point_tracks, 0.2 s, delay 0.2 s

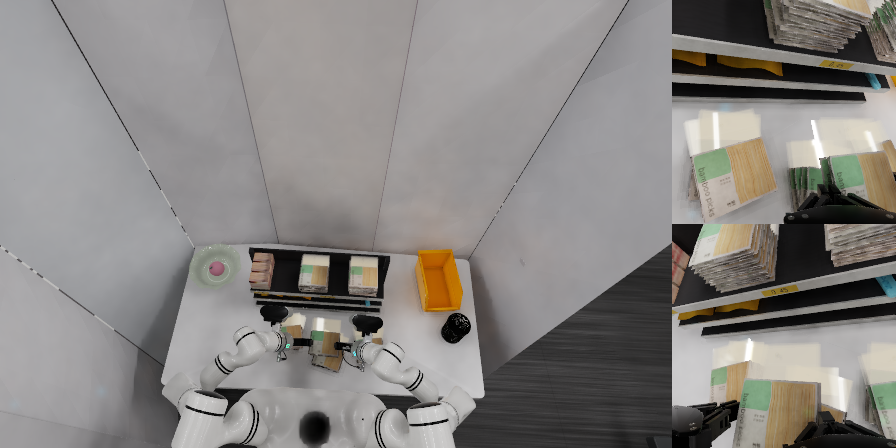R 18 408 1282, -37 19 91, 92 19 33, 0. L -95 397 1286, 42 26 87, 90 -3 -43, 0. Camera 1416, 1 -56 -83
0: (356.1, 348.9, 1.172)
1: (338.7, 344.7, 1.278)
2: (344.1, 345.2, 1.285)
10: (289.2, 341.6, 1.181)
11: (310.5, 341.6, 1.281)
12: (305.3, 340.9, 1.290)

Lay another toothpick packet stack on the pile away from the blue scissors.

0: (352.3, 329.2, 1.122)
1: (333.4, 326.6, 1.226)
2: (339.0, 327.1, 1.234)
10: (286.8, 322.8, 1.131)
11: (309.7, 324.3, 1.230)
12: (304.4, 323.8, 1.239)
